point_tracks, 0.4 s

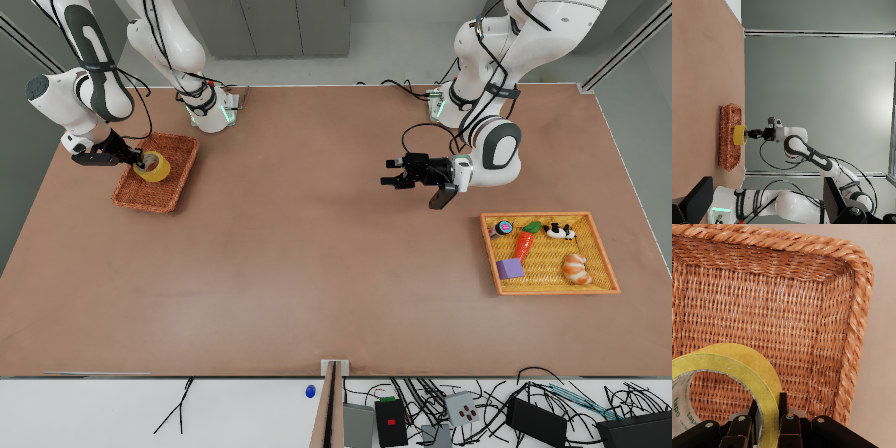R -741 -221 977, 1 36 93, -100 -1 2, 18. L 127 -139 712, -100 2 0, -1 -33 -94, 89. Camera 938, -1 -33 -94
0: (112.8, 144.8, 0.865)
1: (143.9, 165.3, 0.977)
2: (133.9, 165.2, 0.978)
10: (426.3, 172.1, 0.712)
11: (385.9, 162.1, 0.661)
12: (379.5, 182.6, 0.764)

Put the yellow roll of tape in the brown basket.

0: (123.2, 152.8, 0.916)
1: (149.5, 170.5, 1.029)
2: (144.4, 170.7, 1.029)
